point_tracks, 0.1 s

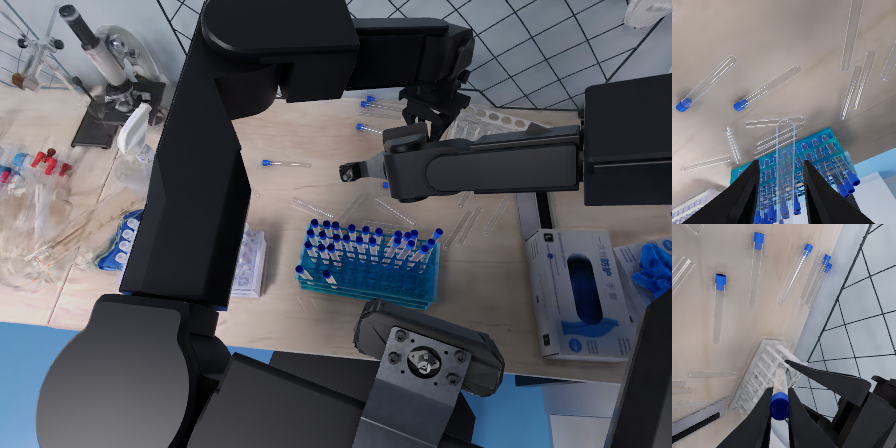R 126 -122 654, 19 -32 93, -22 -94 -28, 11. L 162 -152 699, -1 68 73, 77 47 -43, 31. Base. Camera 722, -4 -42 -91
0: (409.2, 164.3, 0.542)
1: (411.5, 161.0, 0.658)
2: (408.5, 143.0, 0.649)
10: (438.5, 77.0, 0.611)
11: (437.7, 145.8, 0.688)
12: (413.2, 135.3, 0.710)
base: (0.000, 0.000, 0.000)

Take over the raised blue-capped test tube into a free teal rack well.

0: (409.0, 162.1, 0.537)
1: (409.0, 157.8, 0.653)
2: (407.2, 146.1, 0.647)
10: (438.6, 77.1, 0.611)
11: (438.0, 146.0, 0.688)
12: (412.8, 135.2, 0.710)
